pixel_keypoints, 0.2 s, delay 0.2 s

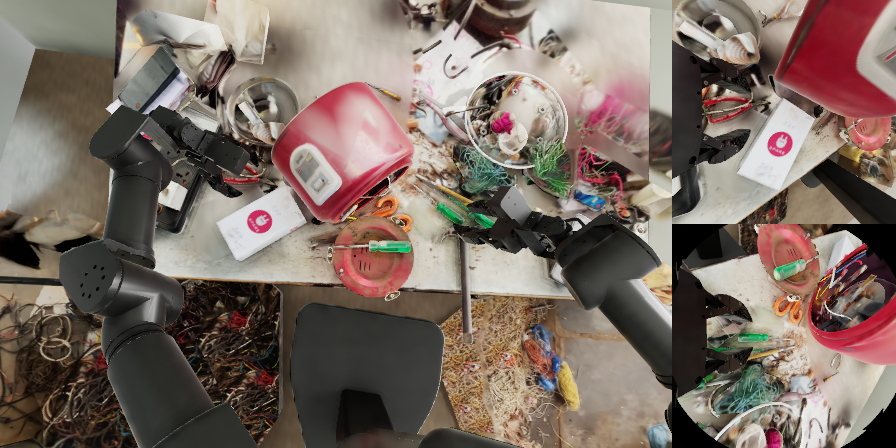R 304 -13 921, -43 -18 88, 60 -79 13, 49. L -215 -110 931, 33 28 90, -47 88 -10, 69. Camera 975, 0 -17 -99

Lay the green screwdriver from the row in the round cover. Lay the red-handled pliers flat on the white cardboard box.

R672507502621510502640473503 L379395500400455500420403501
